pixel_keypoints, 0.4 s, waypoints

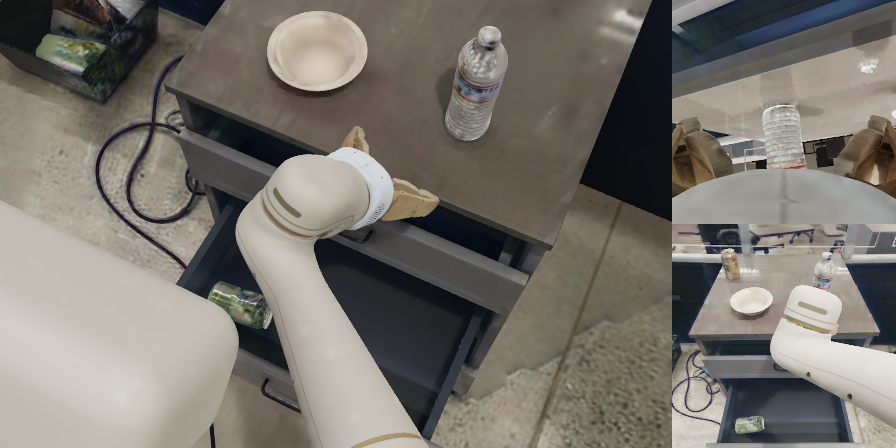R 78 -73 998, 48 -24 84, -71 -68 21, 128. Camera 917, 0 -46 -89

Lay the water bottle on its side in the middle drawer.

R580370481670362468567283477
